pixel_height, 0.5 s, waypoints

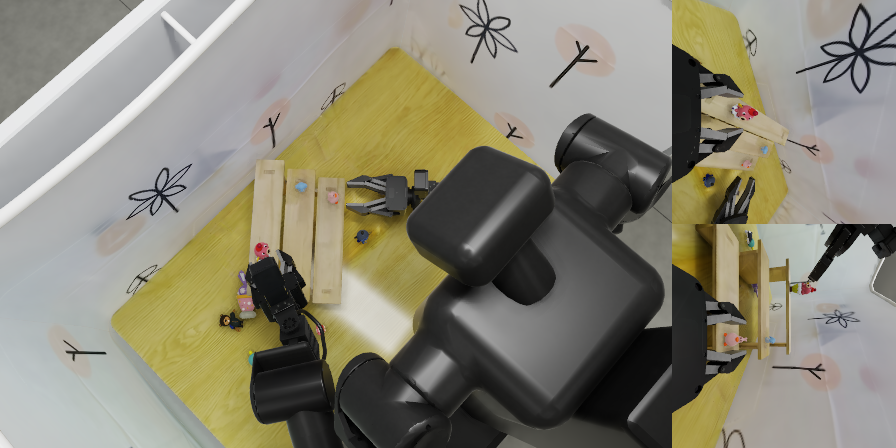R 31 1253 351, -100 6 4, 4 0 100, 42. L -137 1107 173, -34 62 71, 90 0 44, 50. Camera 1349, 0 98 22, 100 0 0

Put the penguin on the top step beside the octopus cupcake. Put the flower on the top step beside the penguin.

R352194097500500500501 L323330136504493502501
